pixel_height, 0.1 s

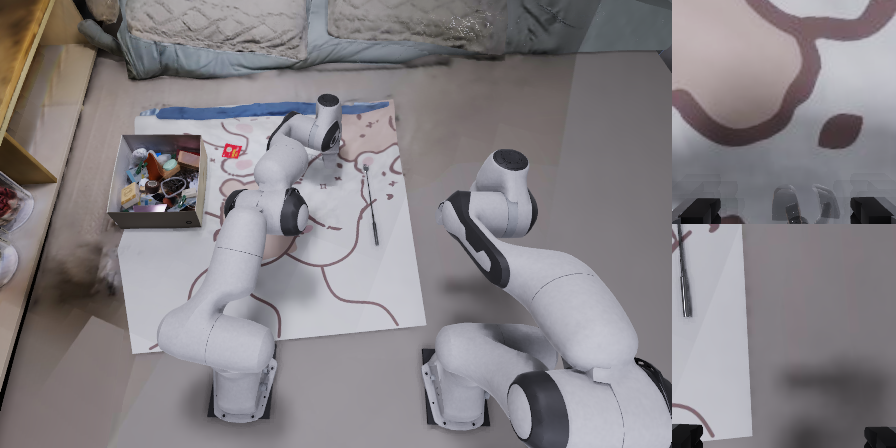R 366 909 484, 2 100 -2, 100 -2 -1, 78. L -8 1183 943, 2 100 4, 3 4 -100, 62. Camera 1219, 1 88 47, 100 -1 0

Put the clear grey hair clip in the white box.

L330155029500500501499
